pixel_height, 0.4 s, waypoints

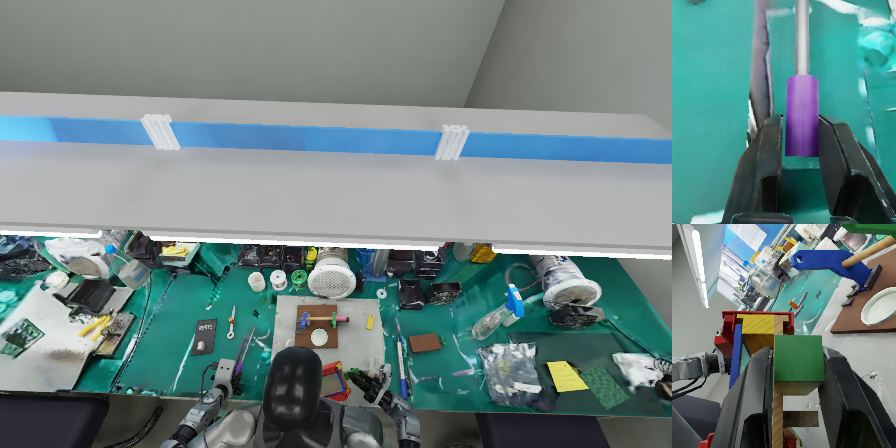R 72 954 189, -81 -2 58, 35 79 51, 21. L -317 1050 209, 13 75 65, 98 -2 -17, 18. Camera 1090, 2 76 64, 100 -2 0

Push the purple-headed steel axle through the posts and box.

R348366167516489486479 L235365089542538500482
